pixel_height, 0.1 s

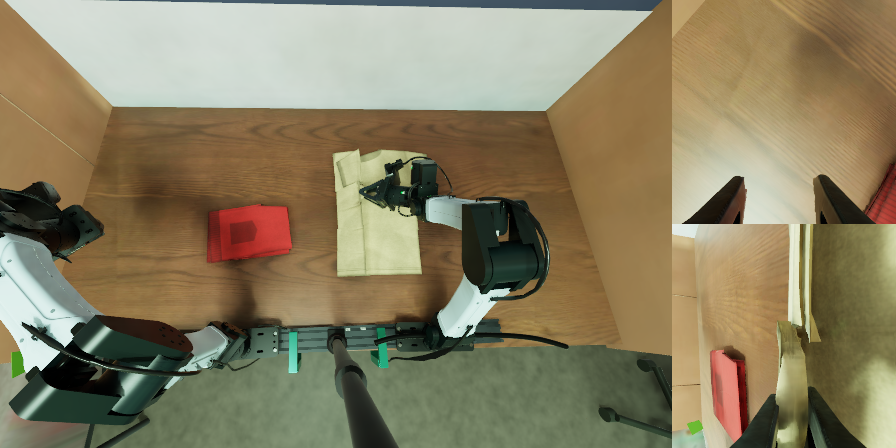R 111 726 346, -84 46 29, 48 88 -2, 12. L -501 553 170, -29 88 39, 79 -1 61, 33. Camera 785, 3 95 32, 100 -4 0

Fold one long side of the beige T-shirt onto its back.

R365190065504500499488 L088229232500500500501
